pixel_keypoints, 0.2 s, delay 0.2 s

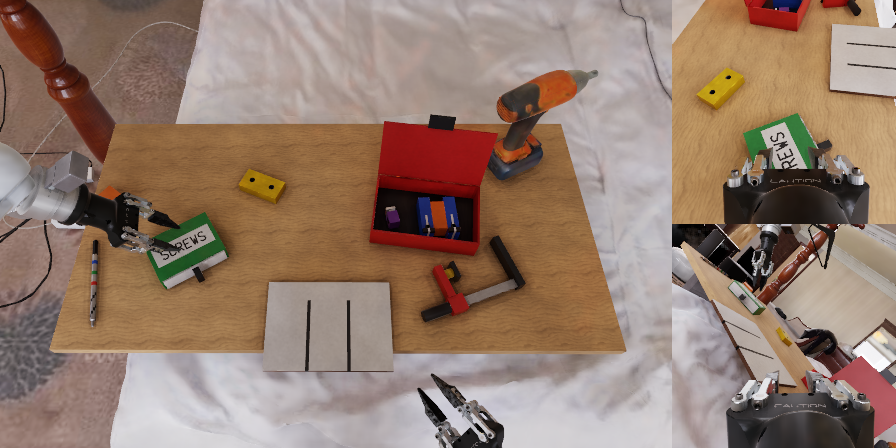R 142 248 757, -57 -66 49, 52 -75 -40, 34. L -286 24 884, 61 30 73, 16 86 -49, 45. Camera 987, -1 -50 -87

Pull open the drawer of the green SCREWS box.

R635838475567750477595712492 L277488500340546499340495501
